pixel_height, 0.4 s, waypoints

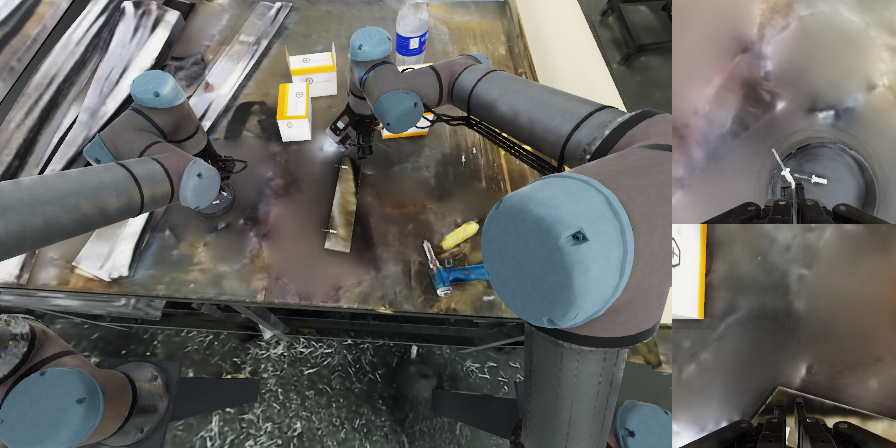R 47 688 541, -2 100 -1, 12 -1 -99, 10. L -318 689 442, 0 100 0, -91 0 -42, 4. Camera 757, -3 90 44, 100 3 0

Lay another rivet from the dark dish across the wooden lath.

R423152074501425499501 L266194075500600500496
